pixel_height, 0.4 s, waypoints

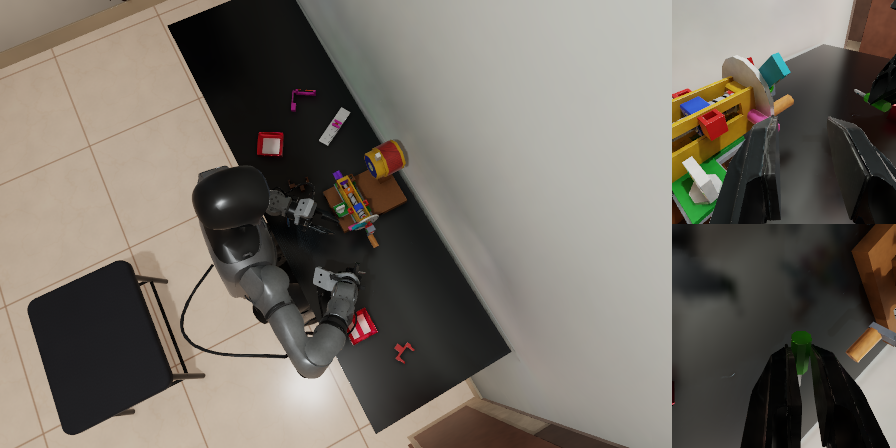R 40 1167 198, 13 87 47, 17 -49 85, 10. L -8 1131 318, 93 13 -35, -35 0 -94, 29. Camera 1257, 0 96 28, 100 0 0

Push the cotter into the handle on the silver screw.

R352257100519468494490 L334227126500500500499
